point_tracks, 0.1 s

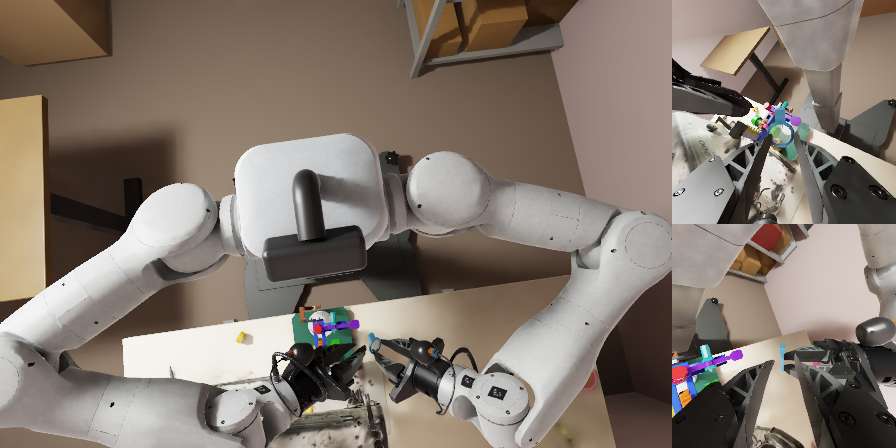R 40 239 742, 74 -29 61, 66 14 -74, 32. L 87 251 777, -66 -14 74, 68 -53 51, 32. Camera 1047, 0 -16 -99
0: (307.8, 382.2, 0.670)
1: (347.5, 343.5, 0.761)
2: (366.3, 353.6, 0.723)
10: (429.2, 374.2, 0.688)
11: (387.3, 339.8, 0.790)
12: (371.0, 357.8, 0.763)

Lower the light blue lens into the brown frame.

0: (308.3, 381.6, 0.670)
1: (347.8, 343.0, 0.762)
2: (366.5, 352.9, 0.724)
10: (429.2, 375.7, 0.685)
11: (381.8, 346.6, 0.778)
12: (375.6, 353.6, 0.768)
